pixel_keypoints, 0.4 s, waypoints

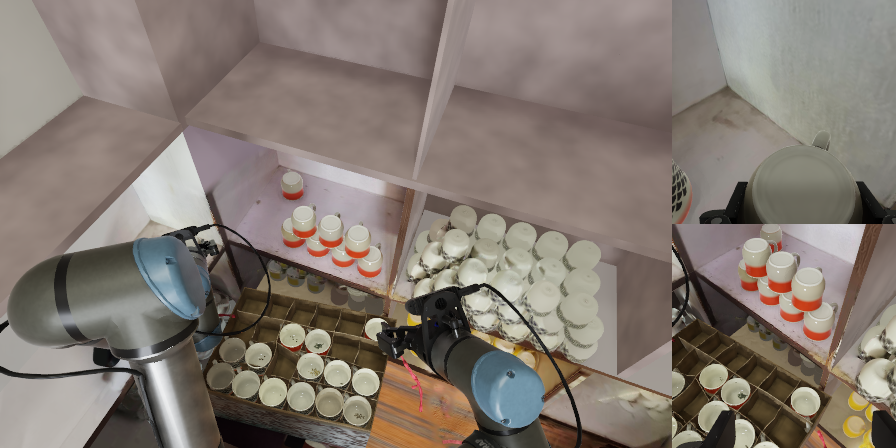R 131 178 790, -24 -8 97, 94 -27 21, 87. L -395 63 1144, -32 -23 92, 92 -31 24, 68. Camera 1002, 0 -62 -78

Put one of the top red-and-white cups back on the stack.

R599675500542656499596627501 L372523372383497383358509387
